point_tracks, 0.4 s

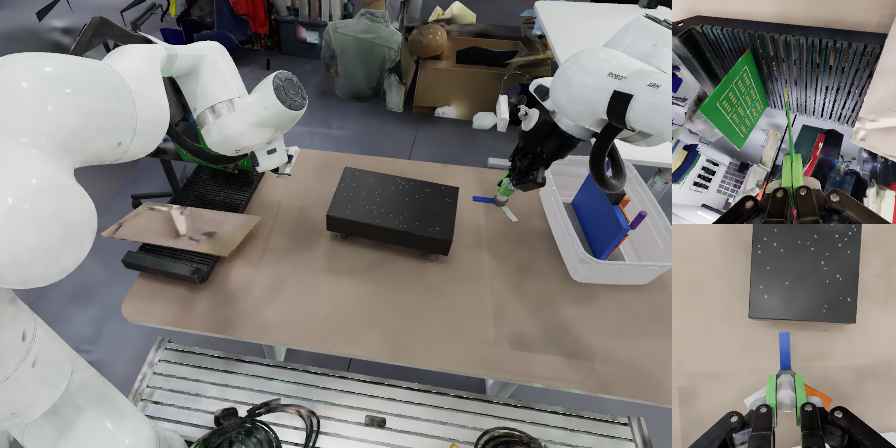R 334 -74 833, -34 57 75, 17 -75 64, 19. L -252 -158 972, -52 17 84, -20 93 -32, 3. Camera 798, 0 -65 -76
0: (549.8, 142.8, 0.743)
1: (506.8, 193.1, 0.820)
2: (505.1, 179.5, 0.845)
10: (244.1, 137.4, 0.872)
11: (224.9, 159.6, 0.969)
12: (227.8, 150.9, 0.976)

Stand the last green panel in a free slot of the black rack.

0: (549.9, 142.7, 0.742)
1: (506.5, 189.8, 0.826)
2: (505.6, 182.7, 0.839)
10: (245.7, 150.8, 0.900)
11: (227.1, 170.4, 0.997)
12: (229.6, 162.9, 1.003)
